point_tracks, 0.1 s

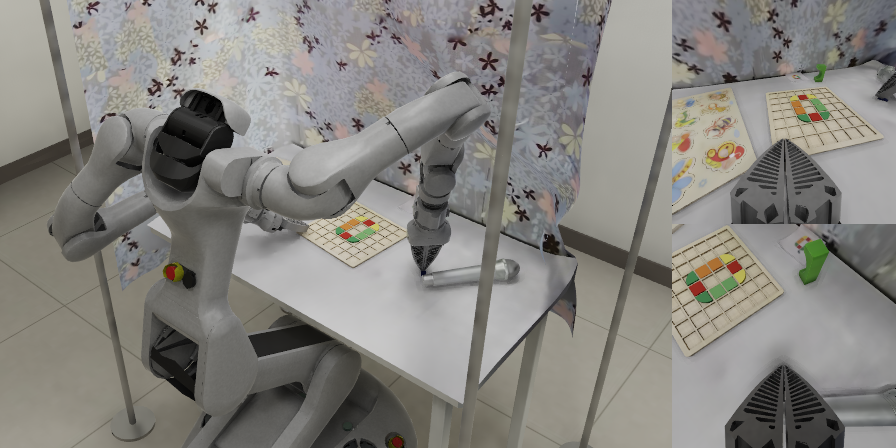R 217 102 2002, -1 65 76, 100 -6 7, 0. L -86 9 2138, 67 26 69, 53 48 -70, 0. Camera 1234, 0 -83 -56
0: (427.5, 234.2, 1.911)
1: (418.7, 265.1, 2.001)
2: (426.6, 264.6, 2.003)
10: (271.3, 215.1, 2.056)
11: (305.9, 229.1, 2.131)
12: (302.2, 225.5, 2.146)

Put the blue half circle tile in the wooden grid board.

0: (427.5, 230.7, 1.901)
1: (411.7, 262.4, 1.990)
2: (432.6, 261.1, 1.994)
10: (271.1, 215.6, 2.056)
11: (305.7, 229.9, 2.132)
12: (301.9, 226.3, 2.146)
